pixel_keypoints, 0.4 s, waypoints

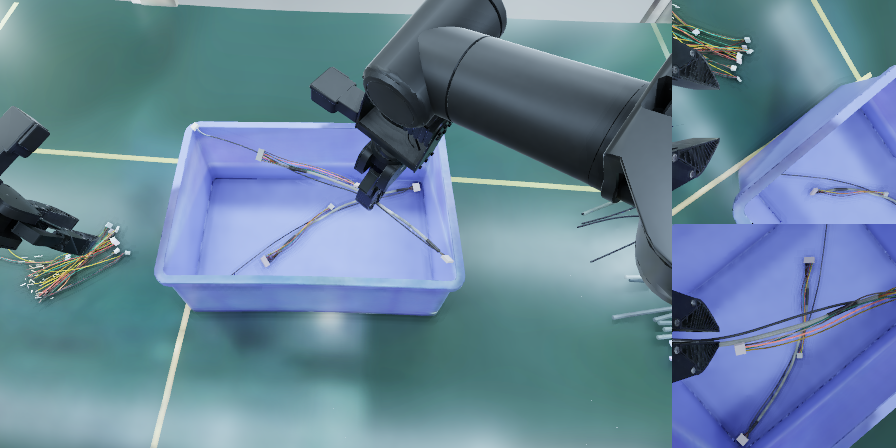R 58 -45 732, -12 38 92, 64 -68 36, 10. L -385 14 680, 21 21 95, 78 55 -29, 47. Camera 834, 0 -47 -88

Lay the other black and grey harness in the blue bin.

R544467655527514635534503629 L174487500259533500232496500
